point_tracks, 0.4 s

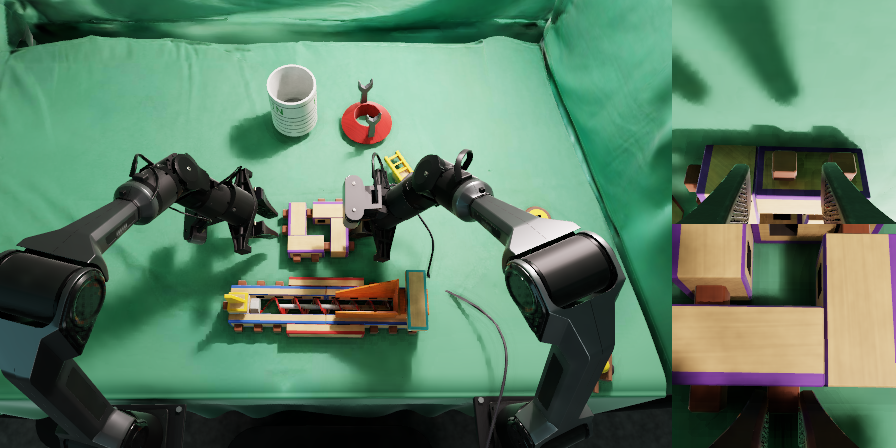R 37 8 897, -51 34 79, -1 -92 39, 13. L -117 1 872, 49 32 81, -5 -92 39, 32. Camera 851, 1 -38 -92
0: (397.4, 204.0, 0.802)
1: (357.0, 237.2, 0.891)
2: (356.6, 220.2, 0.904)
10: (222.5, 199.9, 0.775)
11: (269.0, 210.9, 0.882)
12: (269.1, 238.2, 0.862)

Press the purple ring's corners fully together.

0: (397.5, 204.0, 0.802)
1: (357.0, 233.6, 0.893)
2: (356.7, 223.3, 0.901)
10: (234.1, 206.4, 0.800)
11: (278.4, 217.2, 0.906)
12: (277.7, 243.5, 0.887)
